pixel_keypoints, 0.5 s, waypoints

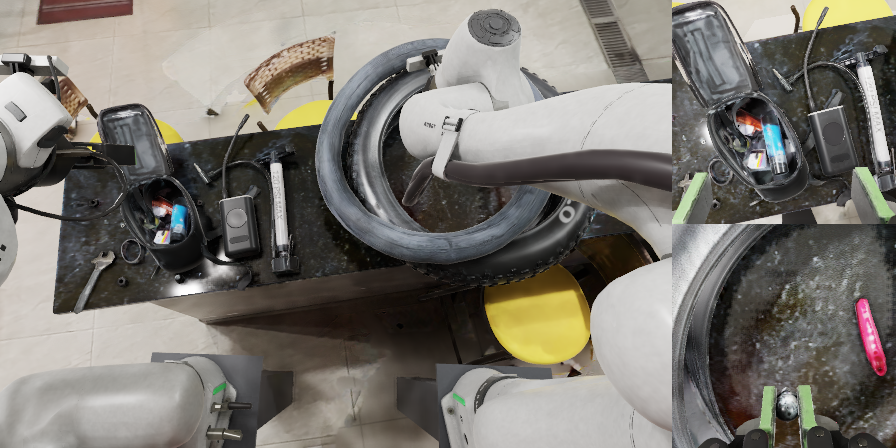R 198 -183 853, -2 21 98, 95 -30 9, 18. L -348 -100 599, 4 -15 99, 100 0 -4, 91. Camera 907, -1 -33 -94

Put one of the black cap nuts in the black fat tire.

R638381623617417607625414604
